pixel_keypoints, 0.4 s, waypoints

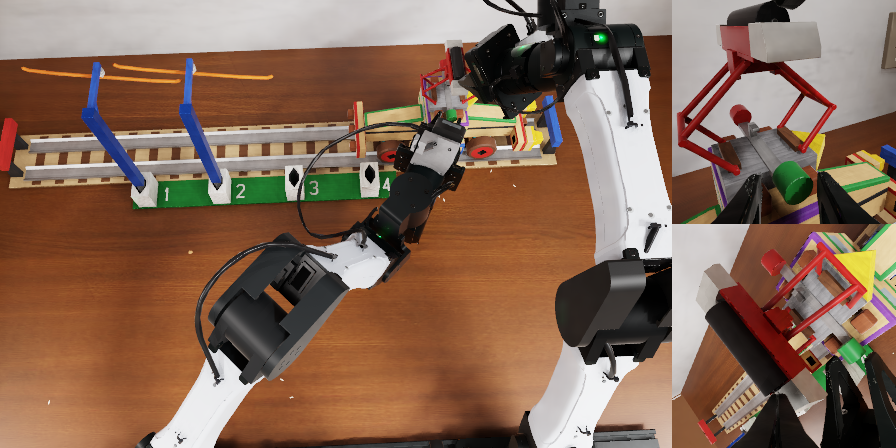R 183 -202 779, -41 -13 90, 52 78 35, 0. L 170 -154 854, 40 -87 29, 91 38 -15, 29. Camera 899, 0 -37 -93

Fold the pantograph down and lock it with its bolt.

R693269501628275501634294501 L583452498625360499598346498
